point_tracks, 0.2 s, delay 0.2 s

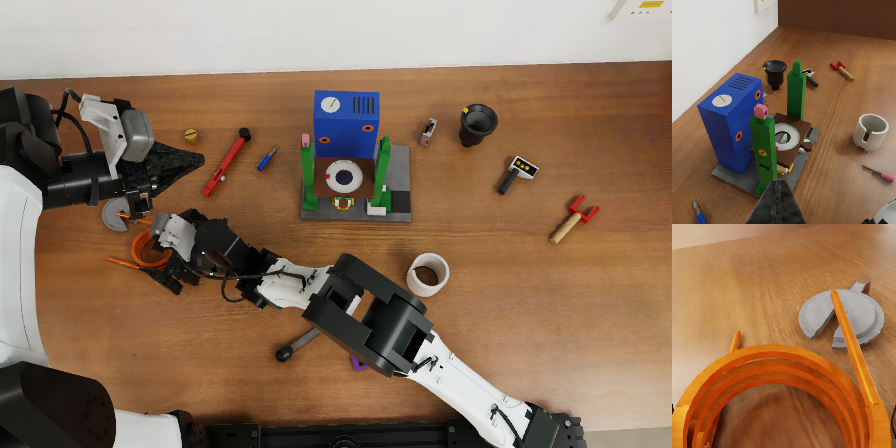R -324 41 792, -93 -15 33, 28 -86 42, 100. L -180 -80 550, 87 -22 44, 39 85 -34, 2. Camera 787, 1 -37 -93
0: (214.3, 257.3, 0.753)
1: (144.0, 275.8, 0.767)
2: (173.7, 218.3, 0.818)
10: (89.0, 177.7, 0.497)
11: (197.0, 167.9, 0.546)
12: (192.2, 154.2, 0.554)

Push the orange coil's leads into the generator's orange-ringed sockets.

0: (212.3, 258.7, 0.755)
1: (142.5, 277.4, 0.770)
2: (172.2, 220.1, 0.821)
10: (89.0, 177.8, 0.498)
11: (197.1, 168.2, 0.546)
12: (192.2, 154.0, 0.554)
